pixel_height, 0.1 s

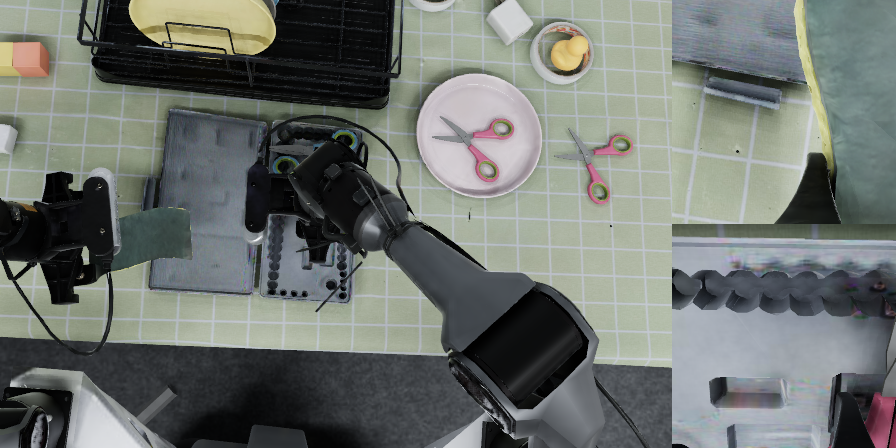R 47 829 144, 1 100 -1, 5 1 100, 37. L -213 767 91, 35 94 2, 11 -2 -99, 53. Camera 864, 9 98 15, 100 -9 0

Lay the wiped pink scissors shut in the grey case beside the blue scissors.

R316210043499500500501 L104244097500500500460
